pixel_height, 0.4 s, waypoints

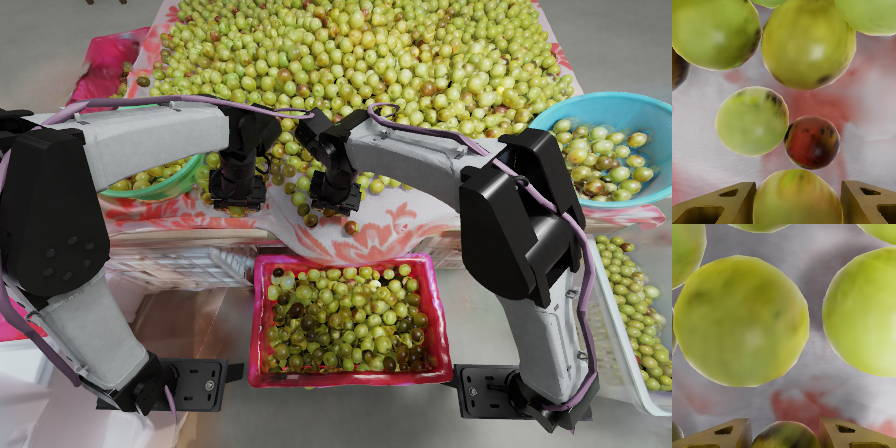R -22 550 290, -18 98 2, 97 18 -19, 26. L -220 529 285, -31 95 -3, 94 32 12, 32. Camera 940, -1 91 42, 100 2 0

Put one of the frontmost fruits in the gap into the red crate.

R330200432502498502497 L234197458502499499497
